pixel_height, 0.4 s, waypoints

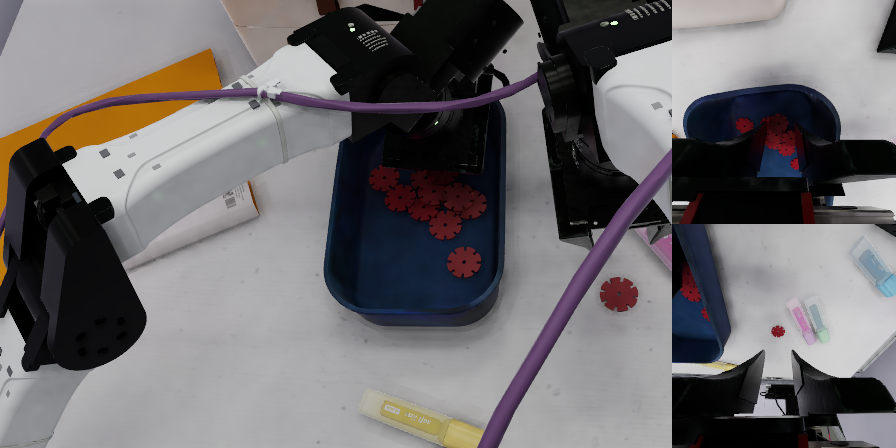R 65 594 292, 4 96 26, 100 -3 -1, 41. L -77 661 426, 6 88 47, 97 5 -23, 42. Camera 689, -24 85 47, 96 27 0

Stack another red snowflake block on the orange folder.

R618227095500500500499 L444161022499500501501
